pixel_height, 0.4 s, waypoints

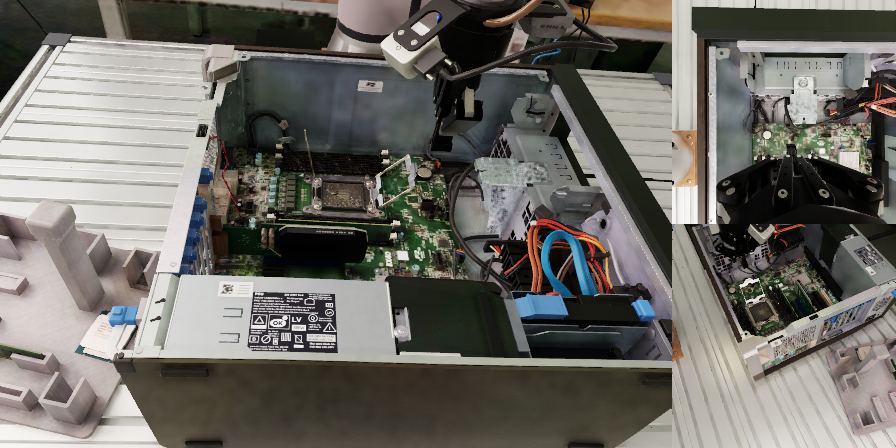R 155 366 482, 0 100 -1, 2 -1 -100, 1. Camera 492, 6 73 68, 100 -8 0

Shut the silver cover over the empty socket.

R442141121500500500499
